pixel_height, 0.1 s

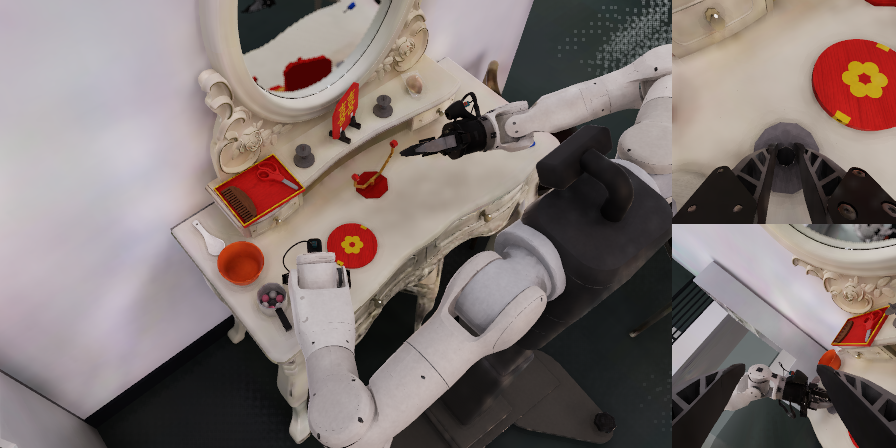R 164 946 759, -93 -9 -35, -28 80 53, 74. L -52 1198 591, -3 88 47, 100 0 7, 17. Camera 1357, 0 85 52, 100 0 0

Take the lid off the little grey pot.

R415153410500500500501 L315278158500500500517
